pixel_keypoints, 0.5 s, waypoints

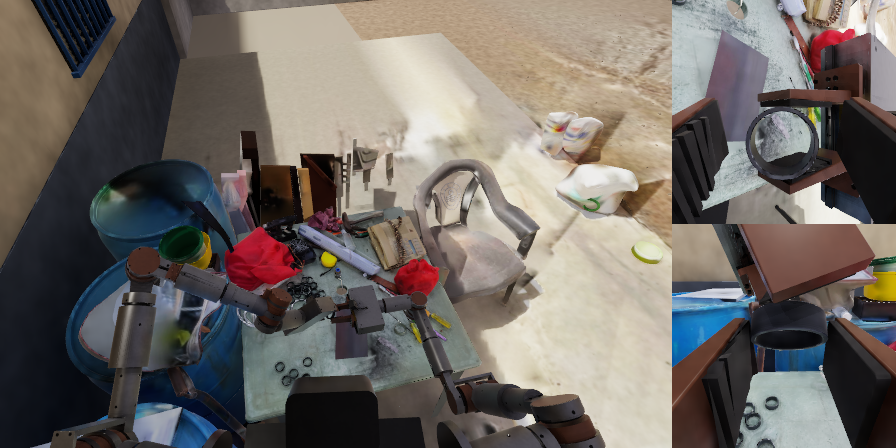R -6 287 1111, -98 13 -15, -20 -71 67, 32. L -27 276 1095, 51 11 85, 74 -56 -37, 50. Camera 1256, -2 -68 -73

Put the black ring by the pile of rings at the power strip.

R534625500500644503497626497 L469638502497626507487636497
